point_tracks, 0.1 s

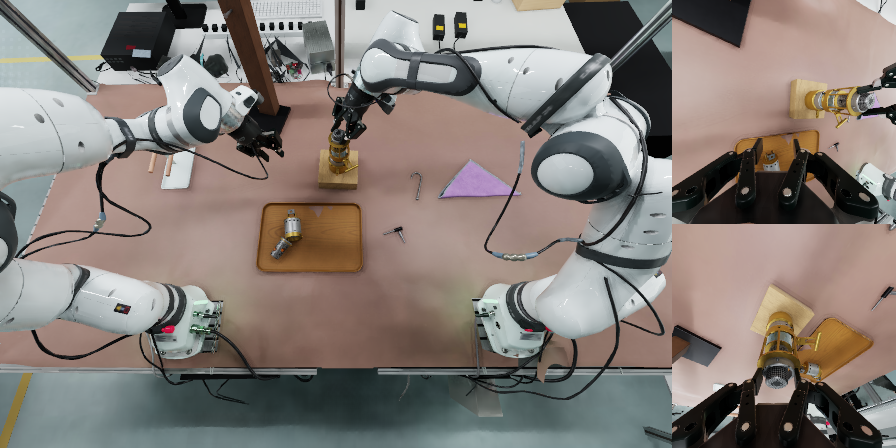R 8 -286 859, -42 54 73, 49 81 -31, 52. L -196 -216 843, 42 32 85, 91 -16 -38, 52. Camera 935, -1 -35 -94
0: (356.3, 103.5, 0.772)
1: (333.1, 127.9, 0.870)
2: (344.1, 143.7, 0.848)
10: (247.7, 132.9, 0.740)
11: (283.6, 153.0, 0.829)
12: (265.1, 158.8, 0.856)

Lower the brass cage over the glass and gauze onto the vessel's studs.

0: (354.9, 105.2, 0.778)
1: (335.0, 133.6, 0.871)
2: (339.9, 140.5, 0.861)
10: (247.7, 133.0, 0.740)
11: (283.6, 153.0, 0.829)
12: (265.1, 158.9, 0.857)
